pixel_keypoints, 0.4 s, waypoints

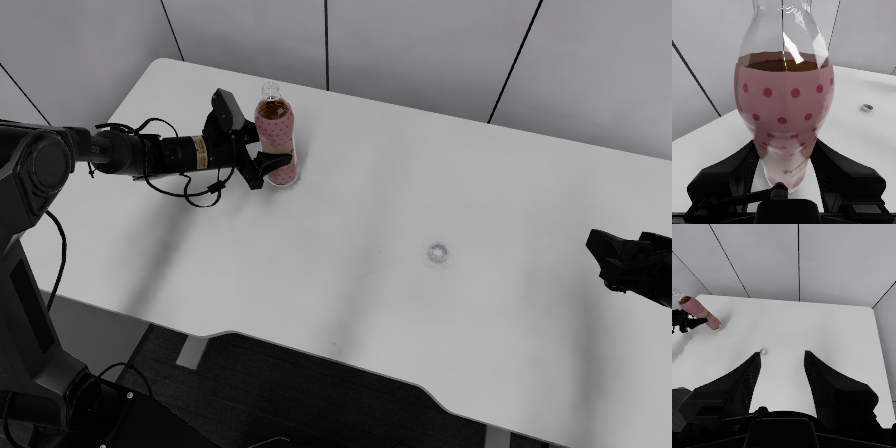R 316 20 468, -10 -39 92, 99 6 14, 55. L -105 -139 762, 83 -17 53, 44 79 -43, 58. Camera 696, 0 -50 -86

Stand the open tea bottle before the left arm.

R882624479762523479827527481 L350363508422363510415341486
